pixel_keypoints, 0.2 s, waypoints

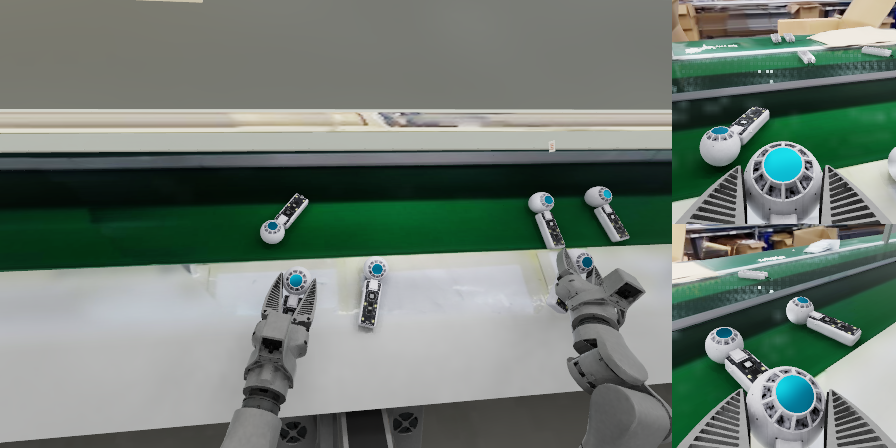R 616 96 739, 49 -43 76, 81 56 -20, 66. L -87 130 644, 11 -59 80, 99 17 -1, 65. Camera 758, 7 -43 -90

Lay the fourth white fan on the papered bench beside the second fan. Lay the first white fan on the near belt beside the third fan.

R734604497717552493735567505 L437635516461571514442566513
